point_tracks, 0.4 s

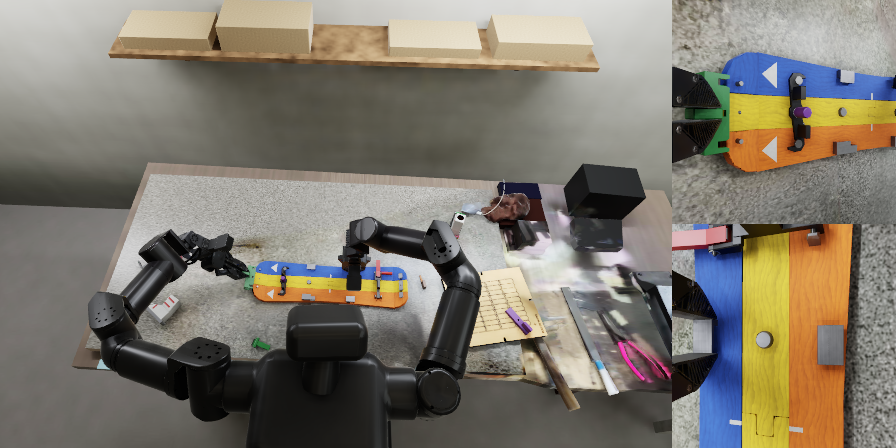R 62 157 1452, 1 38 93, -100 -5 3, 31. L -317 172 1405, 57 47 67, -6 84 -53, 10. Camera 1344, 0 -53 -85
0: (354.5, 257.9, 1.341)
1: (360.6, 268.3, 1.452)
2: (346.4, 267.6, 1.453)
10: (217.6, 259.5, 1.324)
11: (243.5, 277.7, 1.397)
12: (245.1, 269.8, 1.413)

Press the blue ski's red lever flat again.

0: (354.6, 257.9, 1.341)
1: (356.3, 268.1, 1.452)
2: (350.7, 267.8, 1.453)
10: (218.9, 259.7, 1.326)
11: (245.0, 276.4, 1.402)
12: (246.0, 271.1, 1.412)
